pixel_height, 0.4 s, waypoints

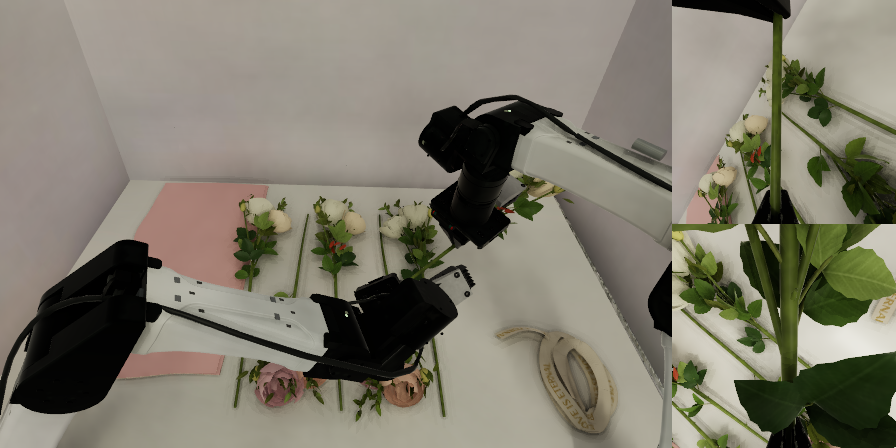R 208 495 519, 6 96 27, 62 17 -76, 6. L 104 526 446, 25 38 89, 50 74 -45, 5. Camera 691, 1 66 75, 100 -1 0

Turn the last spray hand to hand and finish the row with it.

R458241197500500500519 L398288163499501500495
